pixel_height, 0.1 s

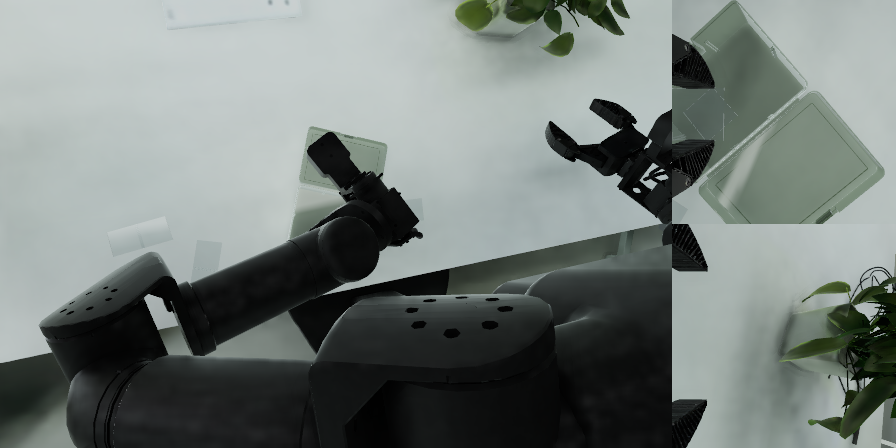R 606 769 245, -36 59 72, 89 1 45, 105. L 155 780 30, -1 100 0, 78 0 63, 46. Camera 857, 17 98 2, 99 -17 0

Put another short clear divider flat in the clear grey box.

L340218077499468499490
